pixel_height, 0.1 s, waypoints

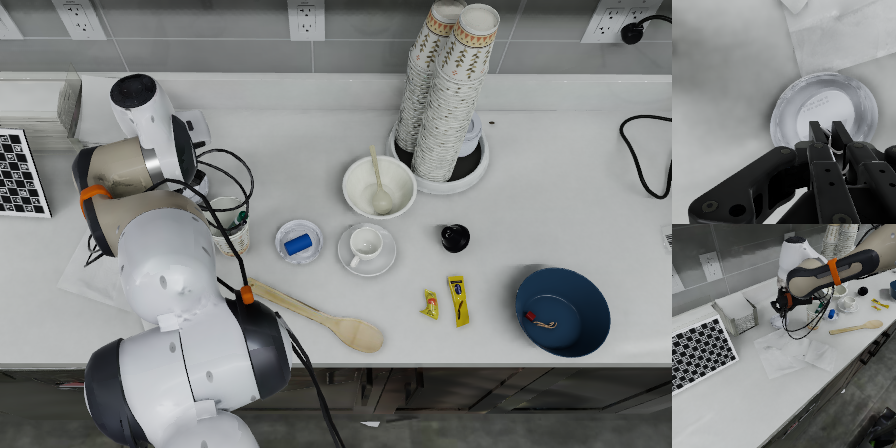R -306 1011 610, -3 99 12, -92 -7 39, 10. Camera 1075, 1 89 46, 100 -1 0

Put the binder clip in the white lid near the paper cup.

R182186036503500502490
